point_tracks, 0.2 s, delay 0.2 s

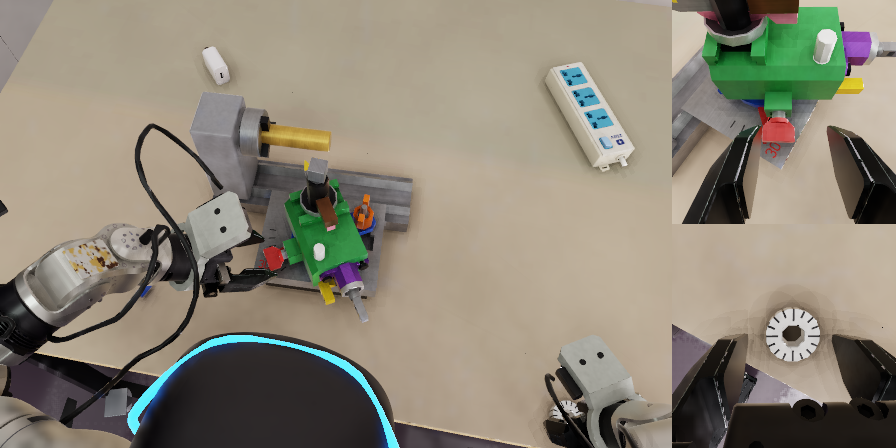R 279 230 654, -9 24 97, 94 -30 17, 58. L -87 39 647, 71 4 70, 36 83 -42, 45. Camera 710, 0 -46 -89
0: (635.1, 431.4, 0.538)
1: (543.6, 430.7, 0.648)
2: (600.6, 406.8, 0.661)
10: (166.8, 257.2, 0.563)
11: (270.6, 281.7, 0.633)
12: (253.4, 233.9, 0.661)

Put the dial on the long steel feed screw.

0: (630.9, 430.4, 0.545)
1: (556.9, 423.9, 0.658)
2: (583.0, 412.7, 0.664)
10: (167.0, 257.2, 0.563)
11: (270.7, 281.8, 0.634)
12: (253.6, 234.0, 0.661)
